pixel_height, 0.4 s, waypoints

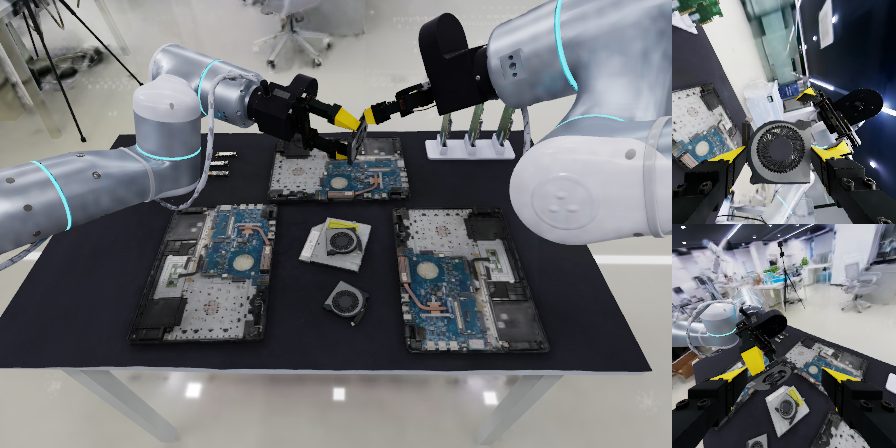R 74 340 539, -64 59 50, 71 19 68, 83. L 11 396 544, 90 13 -40, 1 -96 -28, 69. Camera 679, -2 74 67, 100 3 0

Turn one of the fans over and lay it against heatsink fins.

R390109345510479500501 L352133297485497478460
